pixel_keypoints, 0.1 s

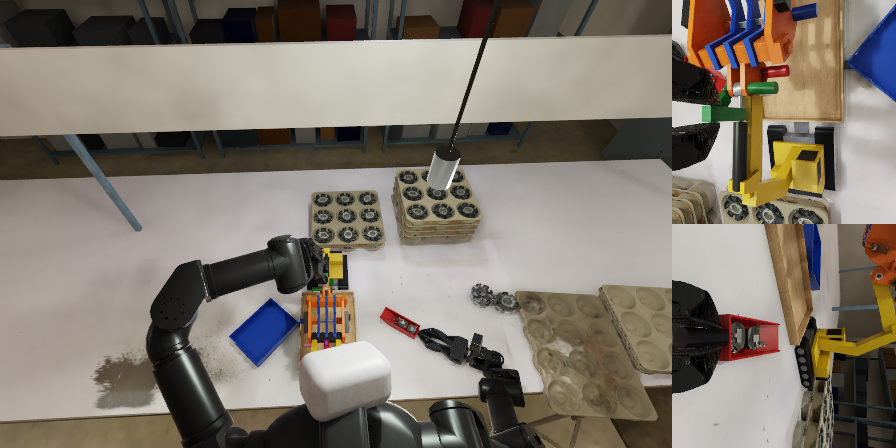R 333 426 1254, -82 -23 53, 53 -65 54, 18. L -35 173 1087, 26 42 87, -1 -90 43, 16. Camera 1258, 0 -64 -77

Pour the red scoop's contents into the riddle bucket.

R617684497585668501587661493 L478559502490571500490580506
